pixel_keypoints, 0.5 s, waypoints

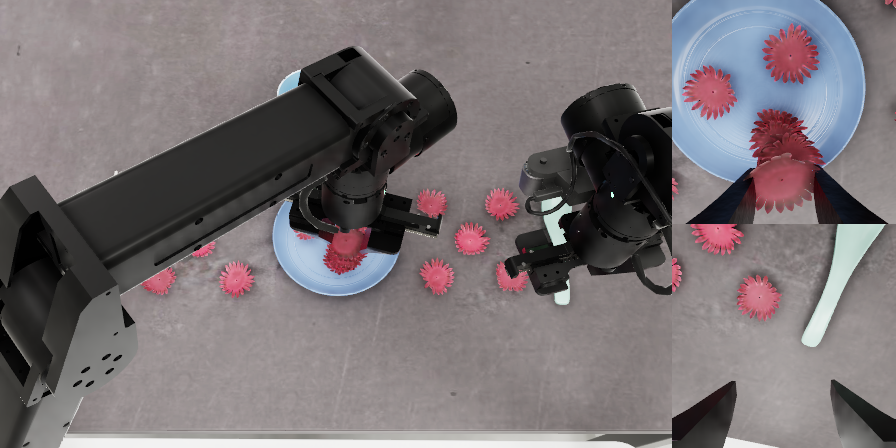R 235 52 681, -2 43 90, 97 -23 13, 54. L 12 18 710, -3 43 90, 97 24 -8, 33. Camera 730, 2 -42 -91

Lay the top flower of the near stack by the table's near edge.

R777500500694589499765561500 L517425463535520469489503469
